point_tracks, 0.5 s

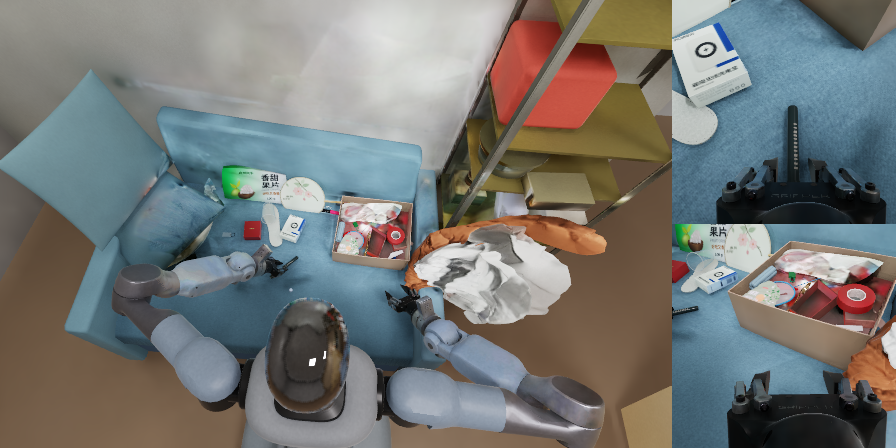R 207 234 1335, -33 -30 90, 92 -33 22, 60. L -214 175 1533, 37 11 92, 66 67 -34, 34. Camera 1425, 2 -51 -86
0: (410.9, 306.0, 1.228)
1: (384.0, 293.4, 1.327)
2: (403.6, 285.1, 1.344)
10: (268.2, 266.6, 1.422)
11: (287.8, 271.4, 1.523)
12: (279.8, 262.1, 1.542)

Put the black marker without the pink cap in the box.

0: (410.8, 306.0, 1.228)
1: (383.9, 293.4, 1.327)
2: (403.7, 285.1, 1.344)
10: (268.6, 267.1, 1.425)
11: (285.5, 268.8, 1.533)
12: (282.5, 265.3, 1.540)
